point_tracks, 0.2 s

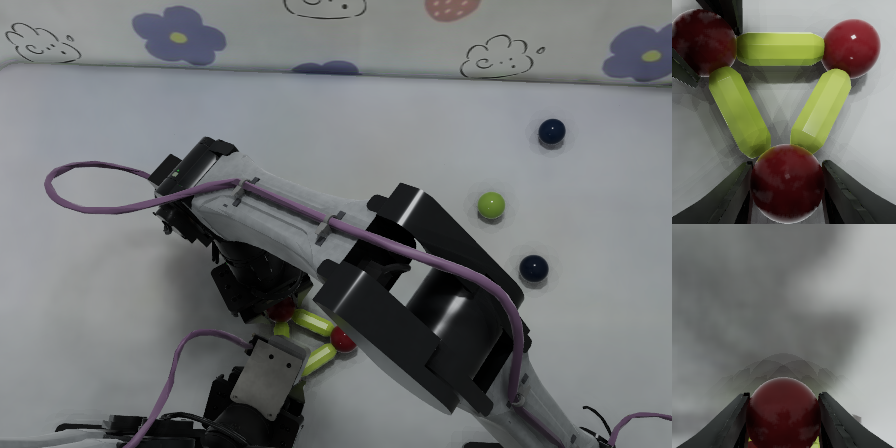R -69 102 701, 17 60 78, 86 -48 17, 34. L -61 186 669, 34 -25 91, 90 38 -23, 34. Camera 721, -2 -33 -94
0: (252.1, 252.6, 0.607)
1: (260.6, 318.5, 0.696)
2: (299.6, 296.2, 0.706)
10: (232.6, 443.8, 0.559)
11: (304.3, 393.1, 0.662)
12: (263.7, 372.4, 0.675)

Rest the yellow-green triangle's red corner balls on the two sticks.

0: (252.1, 242.5, 0.606)
1: (273.7, 306.2, 0.695)
2: (287.8, 297.6, 0.699)
10: (232.5, 443.8, 0.560)
11: (291.2, 386.5, 0.666)
12: (276.2, 378.9, 0.671)
